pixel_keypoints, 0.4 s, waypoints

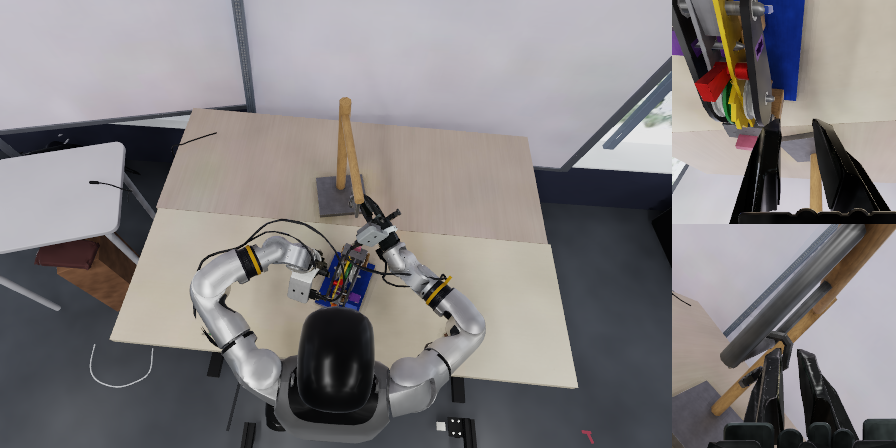R 64 -58 926, -49 -84 22, 70 -53 -49, 11. L -41 105 966, 23 21 95, -92 -26 28, 21. Camera 1041, 2 -49 -87

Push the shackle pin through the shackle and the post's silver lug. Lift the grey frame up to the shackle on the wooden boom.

R560545492527486493540473489 L469554500477560499490566501
